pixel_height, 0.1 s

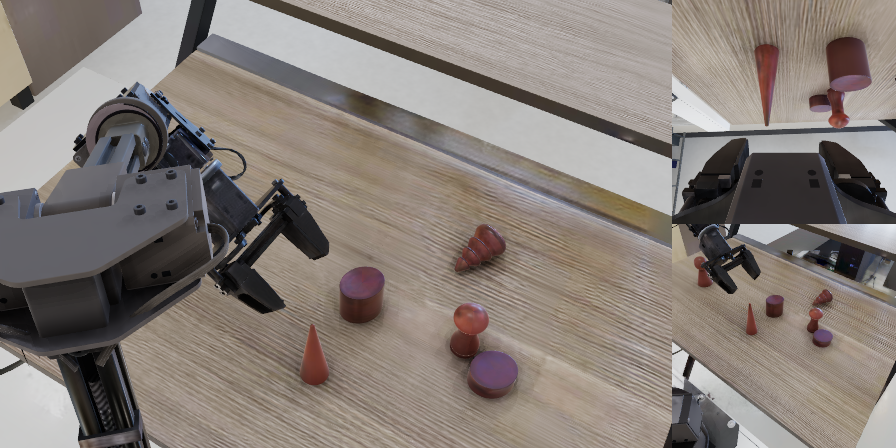R -36 476 341, 67 61 -42, 55 -3 84, 50. Camera 585, 0 78 63, 100 0 0

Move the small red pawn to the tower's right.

R332265117514507516501
